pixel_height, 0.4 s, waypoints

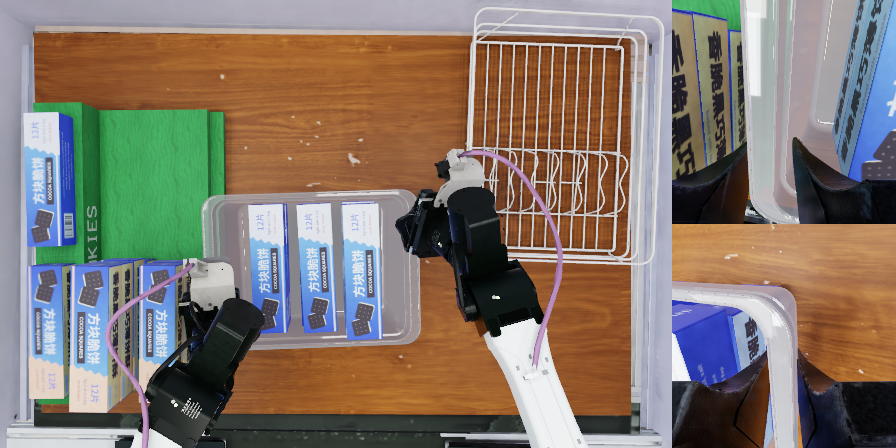R 115 837 -9, -39 79 47, 91 42 4, 17. L -190 838 -159, -18 88 43, 98 17 6, 29. Camera 971, 0 100 -2, 100 0 0

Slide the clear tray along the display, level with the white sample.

R409171160507500504484 L216267144503505500471
